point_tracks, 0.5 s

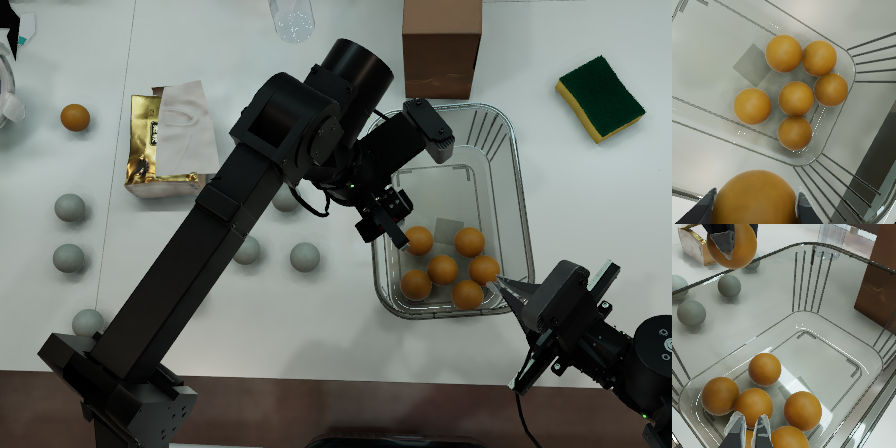R 186 70 703, -66 -49 57, 66 -74 12, 6. L 57 -16 703, 45 31 83, 44 74 -52, 33. Camera 845, -8 -26 -96
0: (603.8, 354.5, 0.635)
1: (498.4, 296.8, 0.701)
2: (513.2, 279.1, 0.704)
10: (338.6, 167.0, 0.603)
11: (399.8, 227.0, 0.690)
12: (376.7, 192.2, 0.717)

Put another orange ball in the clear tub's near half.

0: (602.3, 358.7, 0.645)
1: (500.0, 304.1, 0.718)
2: (514.6, 287.1, 0.722)
10: (419.5, 213.3, 0.656)
11: (464.6, 268.4, 0.740)
12: (452.7, 238.1, 0.762)
